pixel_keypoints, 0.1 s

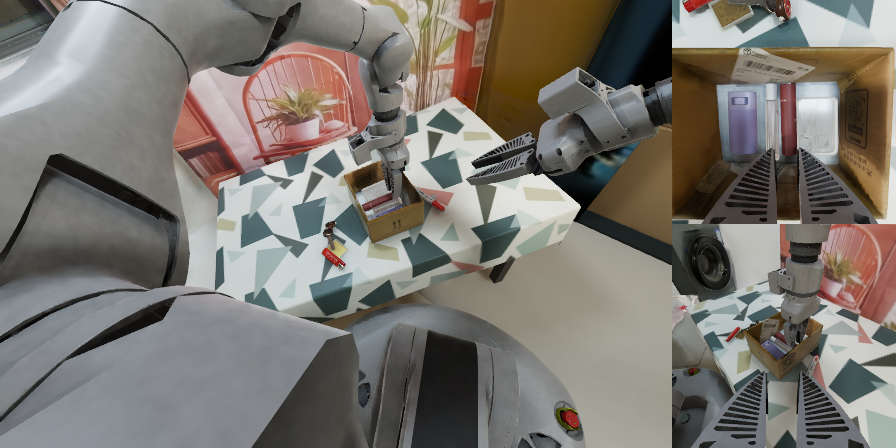R 291 -108 556, -52 19 83, 45 -77 46, 40. L 164 -97 780, 23 60 77, -29 -71 64, 28. Base. Head 25 54. Camera 643, -22 -59 -78

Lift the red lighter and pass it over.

R709384500638439497644405502 L554401500554443497559457504 B500500500
